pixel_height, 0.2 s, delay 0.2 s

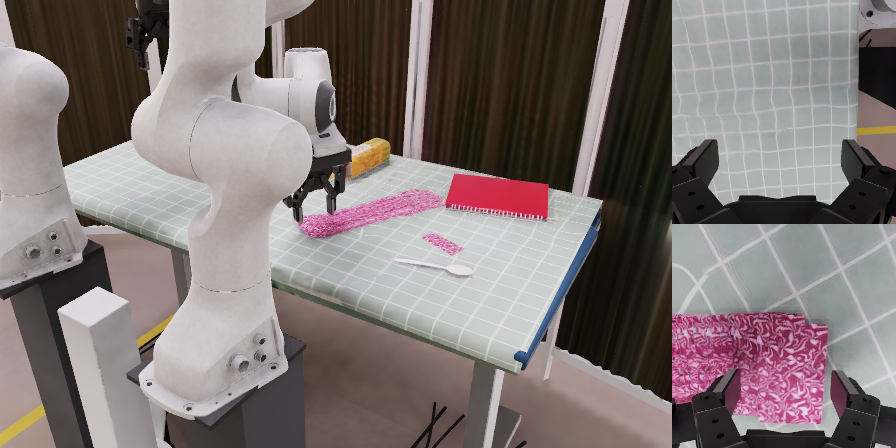R -42 585 1116, 3 100 2, -88 4 -48, 63. L -364 327 1299, -1 100 1, -60 0 -80, 85. Camera 623, 0 48 88, 100 0 0

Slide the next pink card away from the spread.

R313220020500501500501
